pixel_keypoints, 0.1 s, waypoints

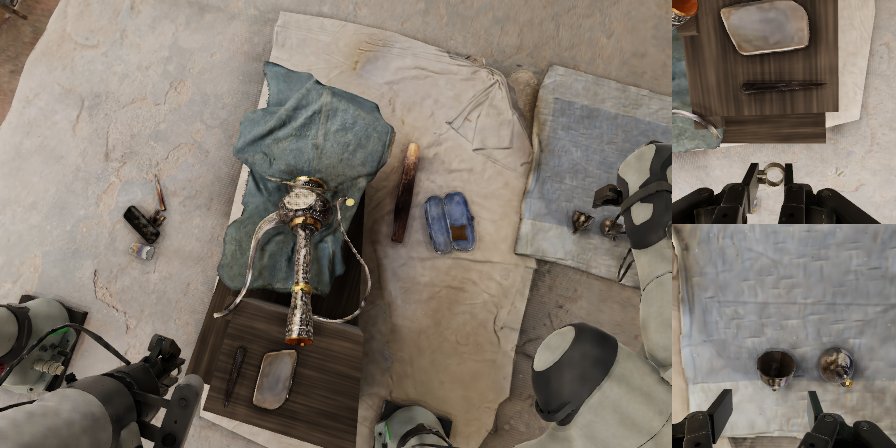R 639 -38 928, 0 17 99, 96 26 -4, 65. L -247 221 601, 2 11 99, -31 95 -10, 25. Camera 1045, 0 -17 -99

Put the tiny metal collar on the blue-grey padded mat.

R812458500752469500791484500 L379784497400758497405739495
